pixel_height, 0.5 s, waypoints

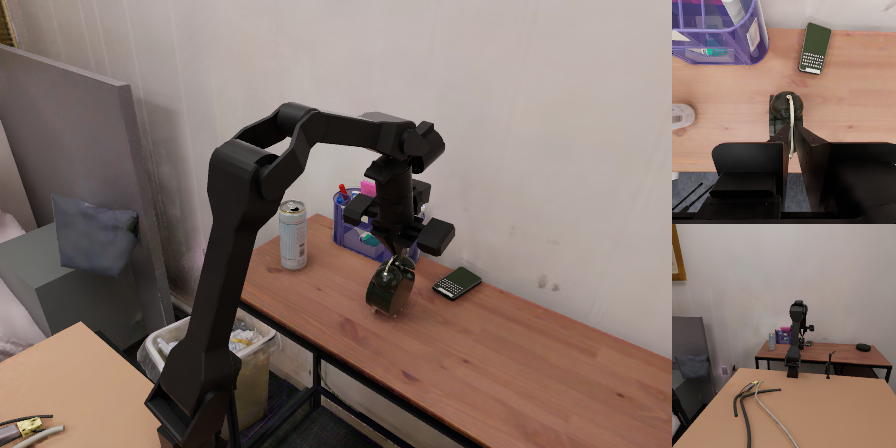R 121 467 696, 16 97 20, 80 -1 -60, 2. Camera 604, 1 51 86, 100 -2 0

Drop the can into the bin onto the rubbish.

R399254134501501500538
